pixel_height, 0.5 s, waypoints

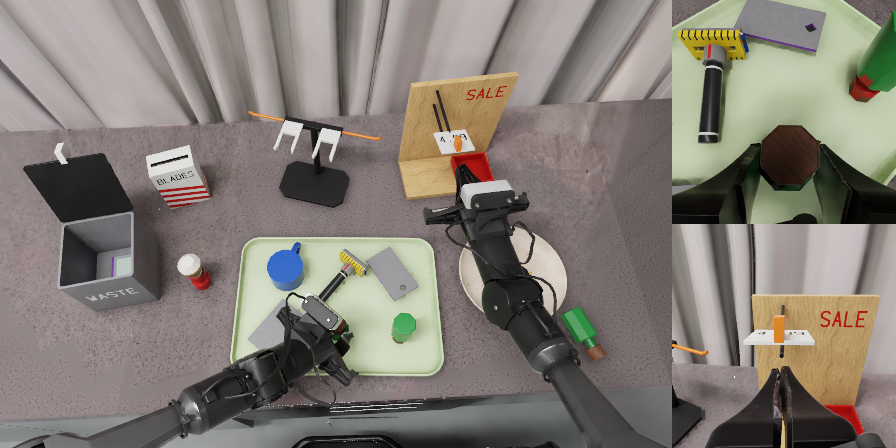R 191 631 415, -16 8 98, 99 0 17, 0. L -16 802 201, 44 77 46, 73 0 -69, 36. Camera 848, -2 89 46, 100 2 0

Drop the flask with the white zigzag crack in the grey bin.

R463173217 L335333049500500499490
